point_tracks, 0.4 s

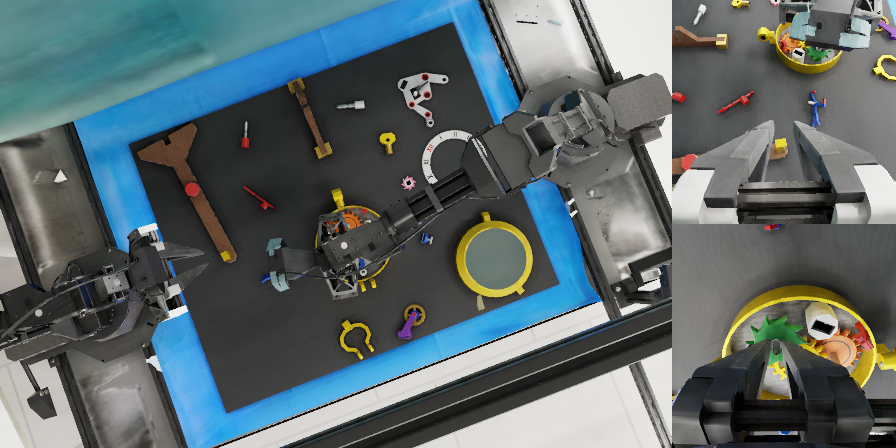R 5 62 1305, 0 8 100, -18 -98 8, 5. L -227 60 1158, 76 -24 60, 36 93 -8, 15. Camera 1361, 0 -8 -100
0: (338.6, 254.7, 1.185)
1: (339.8, 263.7, 1.304)
2: (337.4, 250.6, 1.306)
10: (132.4, 280.9, 1.086)
11: (203.6, 269.7, 1.157)
12: (196.4, 250.0, 1.159)

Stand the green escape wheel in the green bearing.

0: (339.5, 254.8, 1.187)
1: (340.8, 262.1, 1.306)
2: (338.9, 251.7, 1.308)
10: (132.4, 281.0, 1.086)
11: (203.8, 270.0, 1.156)
12: (196.3, 249.8, 1.159)
